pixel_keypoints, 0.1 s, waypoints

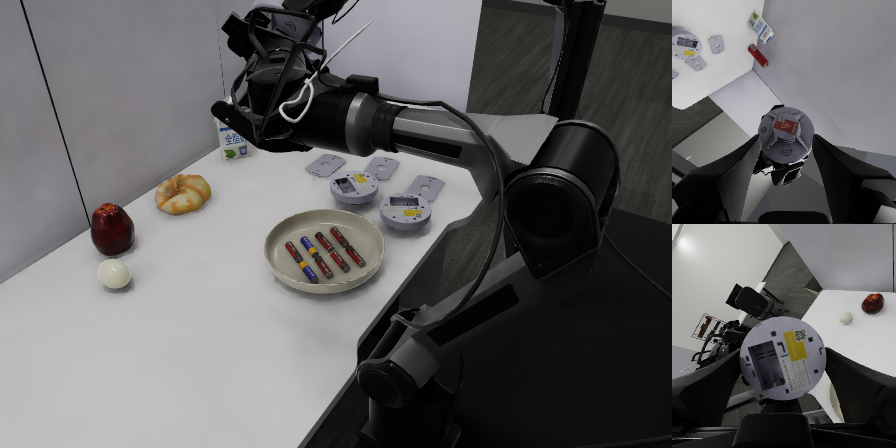R -66 -262 744, -65 70 -30, -26 17 95, 97. L -71 -221 701, -10 -53 84, -75 -51 -41, 63. Camera 651, -1 -80 -60

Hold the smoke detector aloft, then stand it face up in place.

R508135500458174512445230488 L440276543414206540463263535
